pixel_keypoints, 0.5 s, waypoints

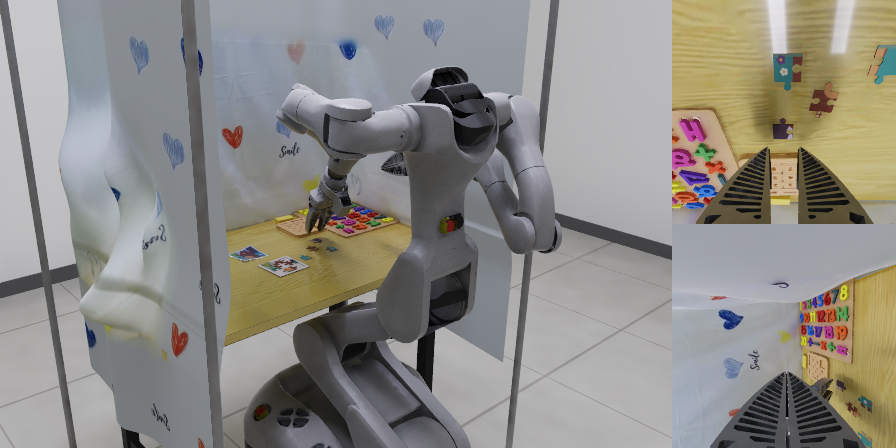R 151 -170 2082, -59 10 80, 21 98 4, 0. L -69 14 2208, -29 67 68, -81 21 -55, 35. Camera 810, 0 -94 -34

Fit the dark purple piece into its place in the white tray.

R577406500549411500550421500 L490477504471518502488512505
